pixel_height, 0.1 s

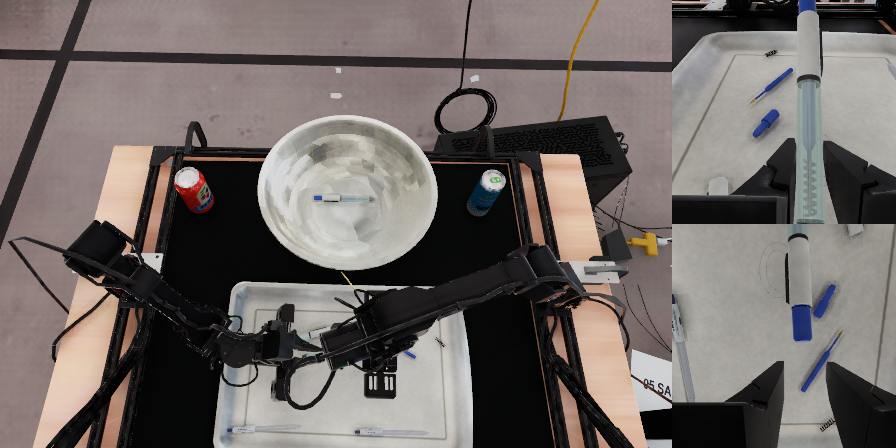R 71 880 158, -6 100 1, 3 -1 100, 22. L -35 951 160, 94 34 -2, -2 1 -100, 13. Camera 1024, 0 90 43, 100 0 0

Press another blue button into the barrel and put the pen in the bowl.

R375349144500500500501 L318355071500500500487
